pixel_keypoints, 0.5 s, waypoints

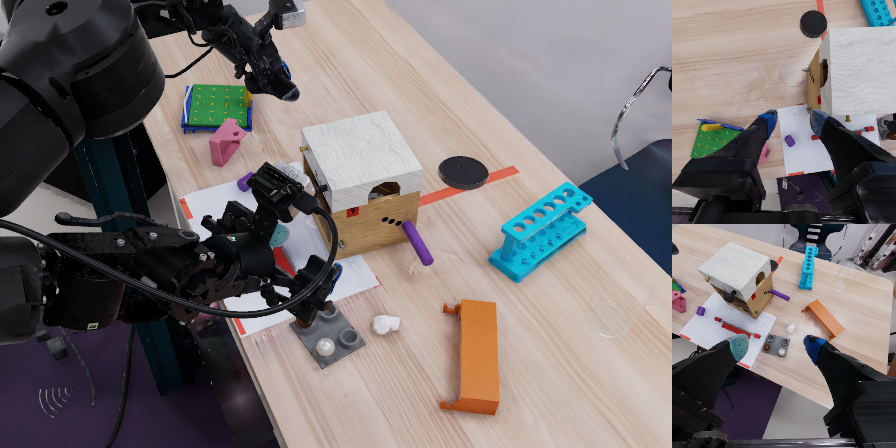R -28 32 731, 53 -5 85, 76 48 -44, 69. L -67 -203 1009, 59 43 68, 28 69 -67, 41. Camera 771, 0 -69 -73

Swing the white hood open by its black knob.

R402560500443513501508577499 L411339357474444366463396375
